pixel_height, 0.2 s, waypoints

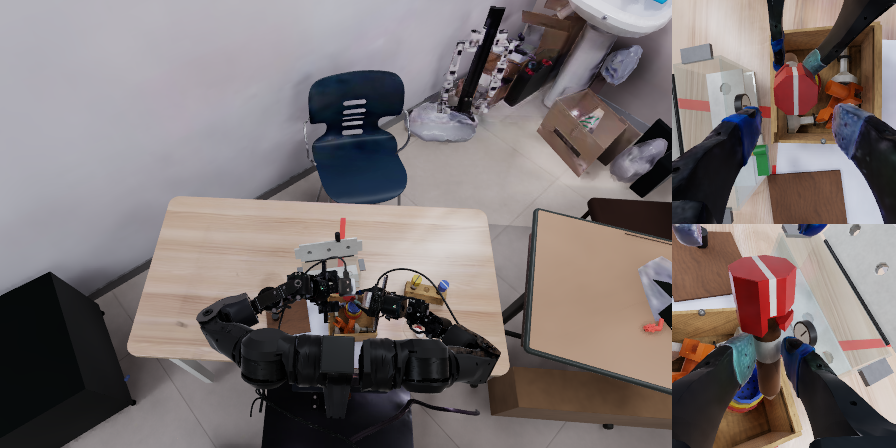R 65 1170 427, -83 43 36, 23 -33 92, 16. L 26 1121 417, 57 80 19, 5 20 -98, 45. Camera 1324, 1 86 50, 100 -1 0

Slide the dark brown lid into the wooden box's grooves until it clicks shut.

R362300164501511505486 L335295203500486496501
